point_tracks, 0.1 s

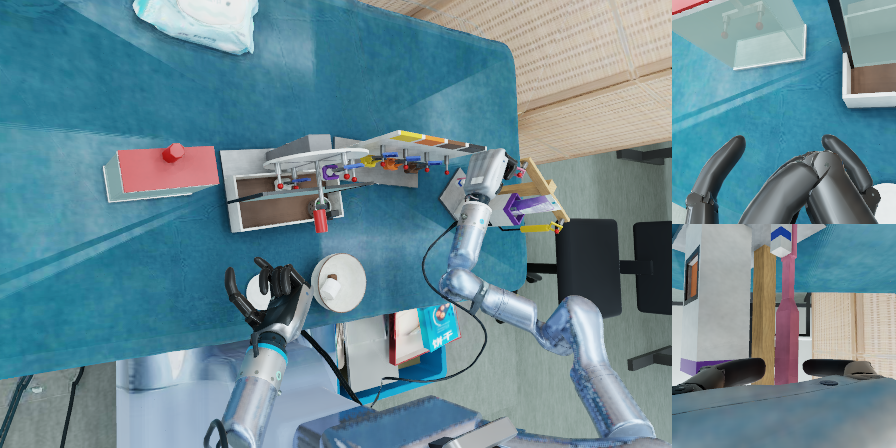R 360 -107 1019, 51 2 86, -4 -100 5, 29, tips -8 97 114, -25 120 141, -25 80 84, -39 82 69, -57 80 61. L -141 69 716, -81 -44 39, 50 -16 85, 56, tips 32 86 125, 57 131 144, 46 80 85, 53 84 62, 67 80 48. Camera 797, 55 -5 -83
0: (486.1, 169.1, 0.916)
1: (499.3, 186.9, 1.018)
2: (498.0, 164.7, 1.021)
3: (-0.008, 0.097, 0.114)
4: (-0.025, 0.120, 0.141)
5: (-0.025, 0.080, 0.084)
6: (-0.039, 0.082, 0.069)
7: (-0.057, 0.080, 0.061)
10: (305.8, 307.7, 0.669)
11: (261.3, 262.4, 0.748)
12: (228.3, 274.4, 0.683)
13: (0.032, 0.086, 0.125)
14: (0.057, 0.131, 0.144)
15: (0.046, 0.080, 0.085)
16: (0.053, 0.084, 0.062)
17: (0.067, 0.080, 0.048)

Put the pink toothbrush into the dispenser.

0: (486.0, 169.0, 0.915)
1: (499.3, 187.9, 1.017)
2: (497.9, 163.2, 1.020)
3: (-0.007, 0.097, 0.114)
10: (305.7, 307.7, 0.669)
11: (262.1, 262.1, 0.750)
12: (227.3, 274.7, 0.682)
13: (0.031, 0.086, 0.124)
